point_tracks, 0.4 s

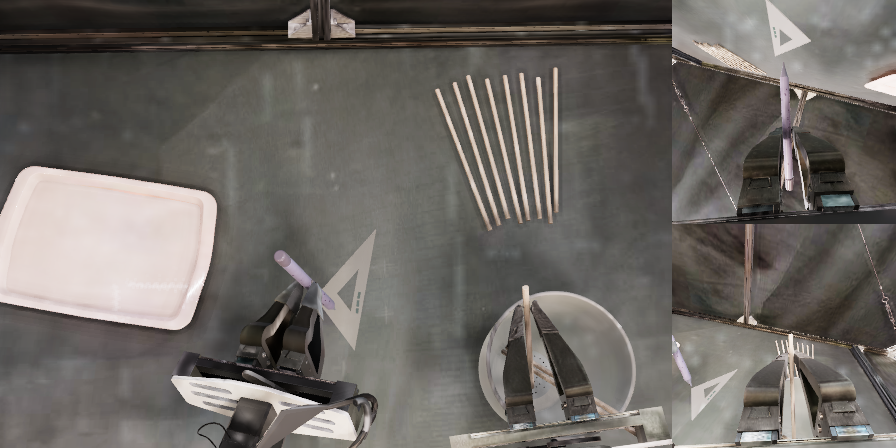R 151 74 545, -14 -93 34, 97 -20 -15, 3. L -25 60 599, 29 -72 63, -94 -7 34, 9. Camera 703, 0 -29 -96
0: (568.1, 480.7, 0.505)
1: (514.7, 320.9, 0.547)
2: (545.1, 315.6, 0.544)
10: (255.7, 419.5, 0.523)
11: (291.0, 292.3, 0.604)
12: (321.8, 295.9, 0.594)

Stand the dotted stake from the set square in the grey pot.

0: (568.3, 480.7, 0.504)
1: (506.5, 322.4, 0.548)
2: (553.3, 314.2, 0.543)
10: (256.4, 419.6, 0.524)
11: (296.3, 293.0, 0.604)
12: (317.8, 295.7, 0.597)
